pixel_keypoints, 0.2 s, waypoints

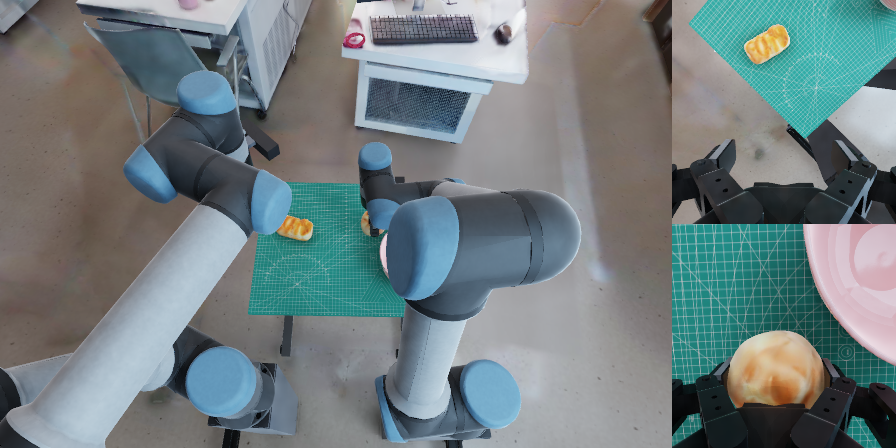R 114 -5 1094, 9 52 85, -6 85 -52, 69. L -190 -44 783, -1 50 86, 70 62 -35, 85. Camera 1002, 2 -51 -86

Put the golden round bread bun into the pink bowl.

R559431473555457468559479488 L397415500
